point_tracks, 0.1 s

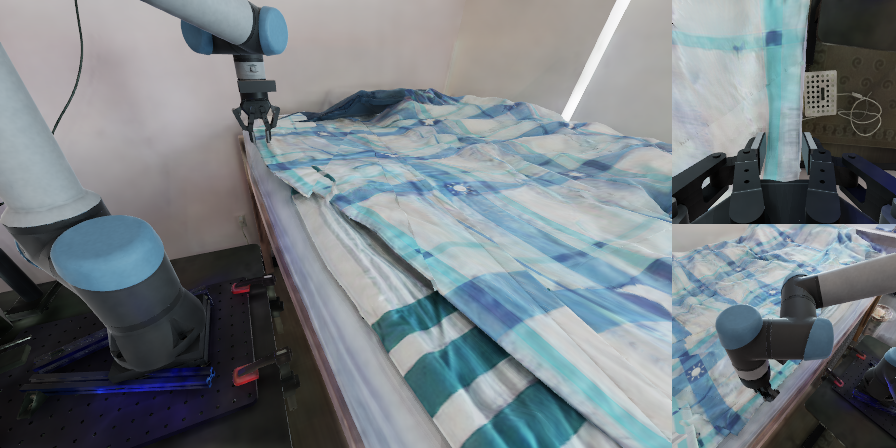R -230 -265 768, -1 83 56, -90 23 -36, 34. Camera 466, 1 -82 -57
0: (253.9, 93.1, 0.701)
1: (269.3, 136.2, 0.778)
2: (251.6, 138.1, 0.759)

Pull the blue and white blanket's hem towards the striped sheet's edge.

0: (247.7, 74.3, 0.674)
1: (270.4, 120.3, 0.757)
2: (239.6, 123.0, 0.725)
